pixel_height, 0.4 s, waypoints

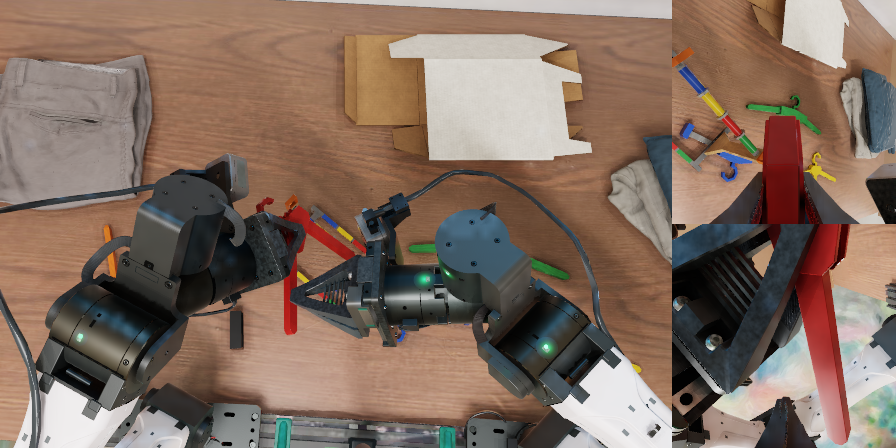R -35 567 99, -97 26 2, 24 92 -30, 0. L -51 603 173, 56 68 47, 74 -67 8, 16. Camera 921, 0 96 30, 100 0 0

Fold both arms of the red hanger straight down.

R279305355499508501500 L290236318500500500484
